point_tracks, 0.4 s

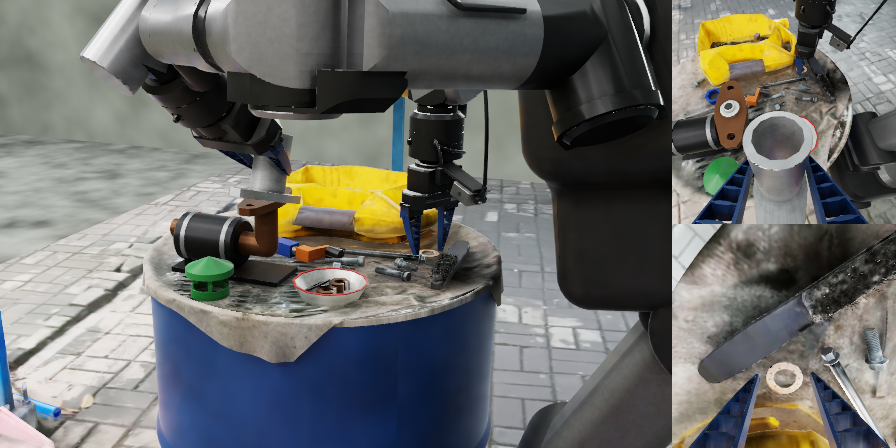R 155 38 1309, 0 96 29, -79 18 -59, 52. L -88 -74 1015, 40 42 81, 85 16 -50, 47. Camera 430, 0 -96 -29
0: (430.8, 177.4, 1.274)
1: (443.0, 242.6, 1.330)
2: (412.6, 250.8, 1.288)
10: (221.0, 118.3, 0.918)
11: (289.9, 170.3, 0.999)
12: (248.8, 164.0, 1.032)

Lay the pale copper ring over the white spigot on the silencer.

0: (431.4, 178.9, 1.275)
1: (438.2, 245.3, 1.324)
2: (418.3, 250.7, 1.297)
10: (220.8, 118.2, 0.918)
11: (275.7, 168.1, 1.010)
12: (262.0, 166.0, 1.021)
